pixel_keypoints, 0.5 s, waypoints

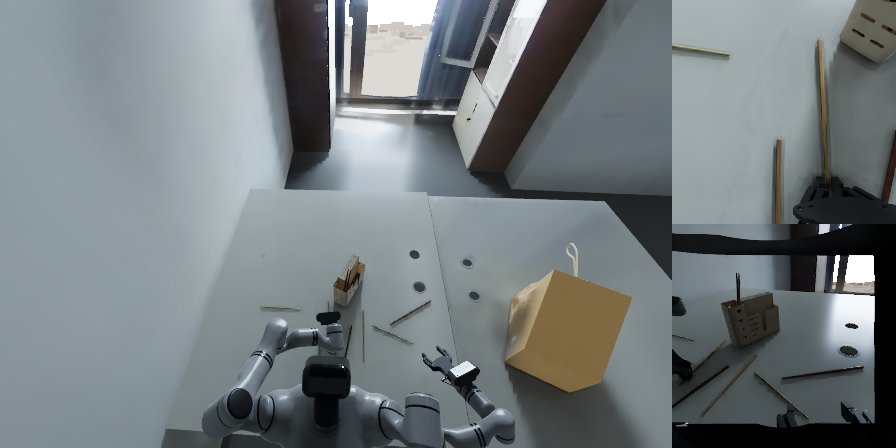R 383 514 1115, -33 -25 91, 92 -29 25, 62. L -16 543 1279, -3 46 89, 99 -9 8, 12. Camera 1349, 0 -63 -78

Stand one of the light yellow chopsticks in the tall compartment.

L497673490499676490495676491
